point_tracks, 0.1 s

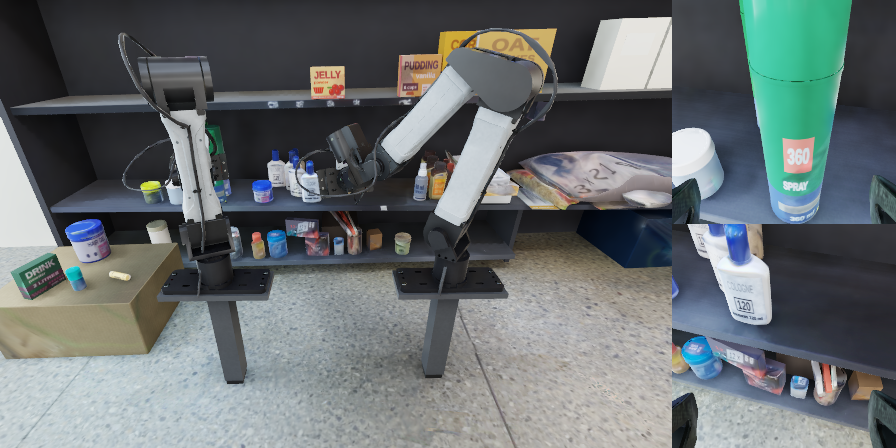R 9 -104 890, -23 0 97, 96 -15 22, 85. L -363 -159 947, -24 -24 94, 97 -11 22, 84. Camera 439, 0 -89 -46
0: (352.1, 178.1, 0.773)
1: (319.7, 186.6, 0.878)
2: (358.7, 181.4, 0.902)
10: (198.0, 170.6, 0.835)
11: (223.7, 164.9, 0.959)
12: (183.9, 167.8, 0.936)

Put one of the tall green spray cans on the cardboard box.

0: (352.5, 177.3, 0.771)
1: (319.6, 185.3, 0.875)
2: (358.7, 180.7, 0.900)
10: (198.8, 170.1, 0.835)
11: (225.4, 164.4, 0.958)
12: (186.0, 167.3, 0.938)
